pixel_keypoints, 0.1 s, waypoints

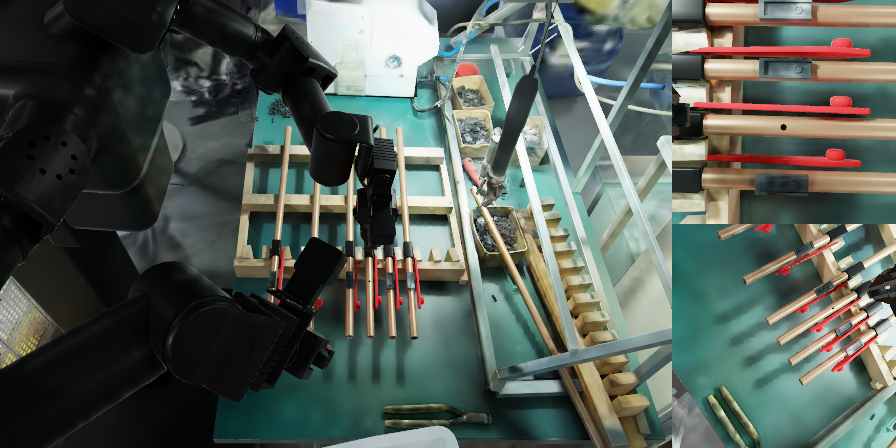R -34 171 753, 23 26 94, 84 43 -33, 29. L 79 29 1134, -1 67 75, -100 0 -1, 13. Camera 1039, 0 -60 -80

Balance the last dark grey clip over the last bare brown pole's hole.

R448676500462669500491696500 L540475486531534487543534487
